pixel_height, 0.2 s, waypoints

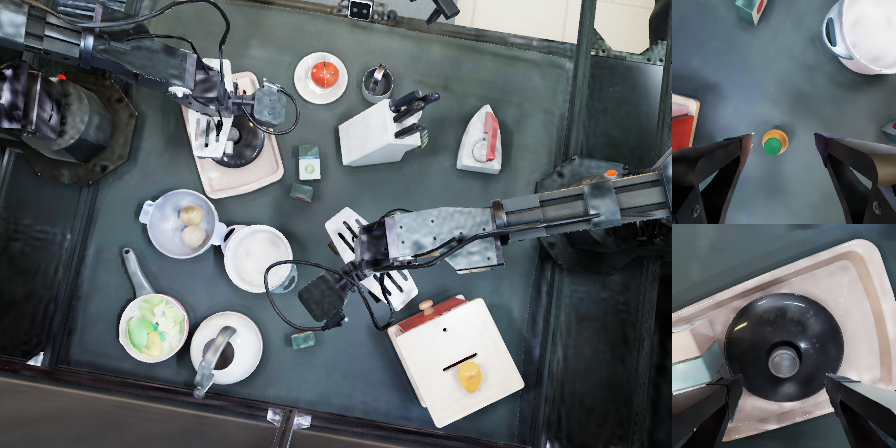R -189 723 235, 1 100 0, -7 0 -100, 59. L 34 676 -3, -18 97 -15, -64 0 77, 51. Camera 785, 0 100 10, 100 0 0

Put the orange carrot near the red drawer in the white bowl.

R227128062500501500501 L378258074502507498501
